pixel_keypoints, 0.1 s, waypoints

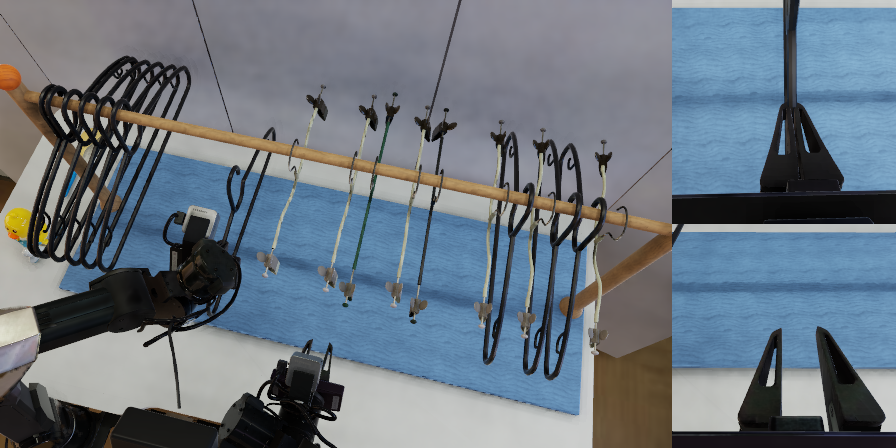R -28 198 837, 22 -65 73, 97 21 -10, 28. L -189 37 882, 17 -39 90, 97 22 -9, 4. Camera 982, 0 -42 -91

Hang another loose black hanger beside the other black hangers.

R507807469508693474538704474 L357586500392535500381531500
